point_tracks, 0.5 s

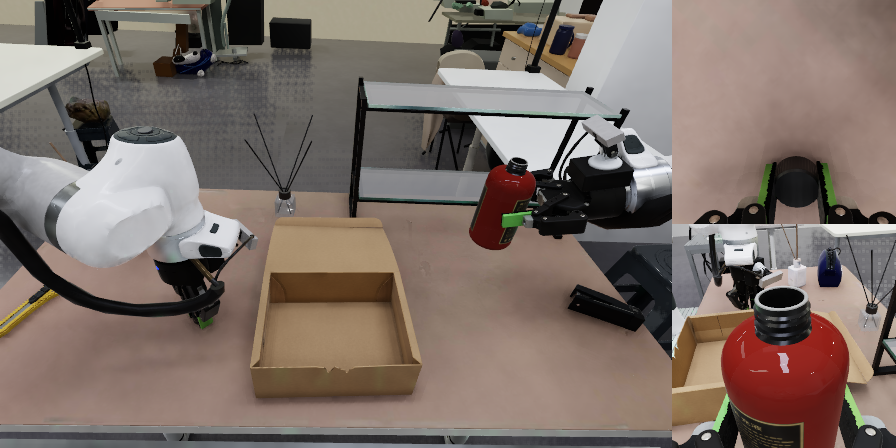R 264 -29 588, -97 12 20, 8 -62 78, 70. L -242 161 649, -4 78 63, 73 45 -52, 31. Camera 554, 4 -78 -62
0: (582.3, 196.2, 0.564)
1: (507.8, 223.5, 0.553)
2: (492.8, 190.9, 0.623)
10: (184.7, 267.1, 0.573)
11: (207.5, 323.2, 0.635)
12: (192.2, 306.4, 0.662)

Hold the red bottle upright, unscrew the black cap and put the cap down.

0: (582.0, 196.3, 0.564)
1: (504.0, 215.8, 0.568)
2: (495.6, 198.0, 0.607)
10: (184.7, 268.1, 0.573)
11: (202.4, 319.2, 0.643)
12: (196.4, 312.6, 0.653)
